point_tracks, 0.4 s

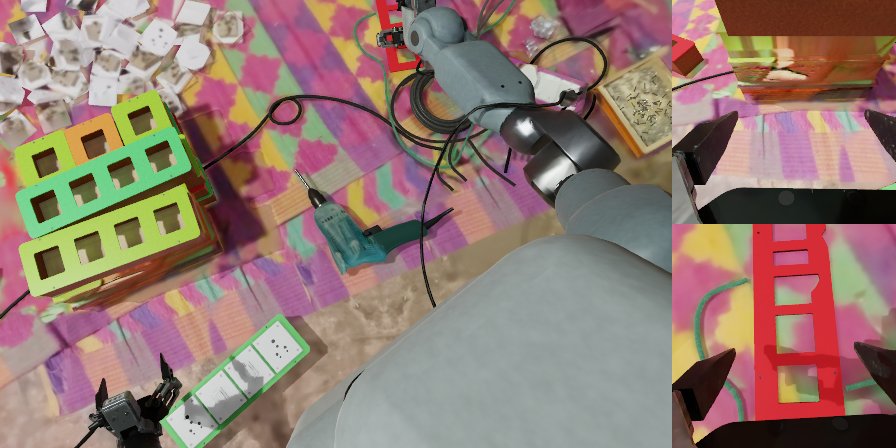R 154 -430 1291, -9 -31 95, 98 -17 4, 101. L -345 240 962, -34 -62 71, 91 -40 9, 101. Camera 1216, 0 -20 -98
0: (415.4, 34.6, 1.177)
1: (377.6, 39.2, 1.288)
2: (429.7, 30.9, 1.293)
10: (139.0, 427.7, 0.877)
11: (166.3, 350.9, 0.968)
12: (98.7, 380.8, 0.957)

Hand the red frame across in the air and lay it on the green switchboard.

0: (415.8, 35.9, 1.184)
1: (378.1, 40.2, 1.296)
2: (430.2, 32.0, 1.300)
